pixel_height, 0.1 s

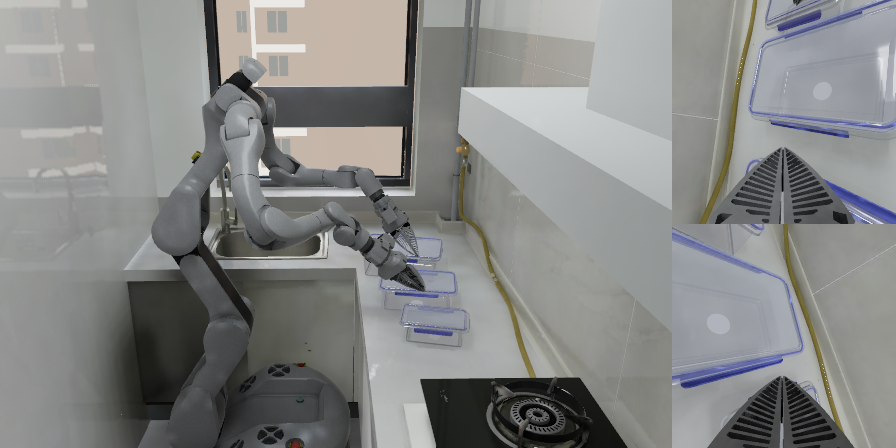R 280 851 1733, 75 65 13, 65 -68 -35, 0. L 293 843 1996, 56 78 -29, -82 57 -5, 0. Base. Camera 978, 0 34 94, 100 0 0

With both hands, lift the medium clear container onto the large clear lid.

R422287127500500500501 L420256129499501500500 B500500500
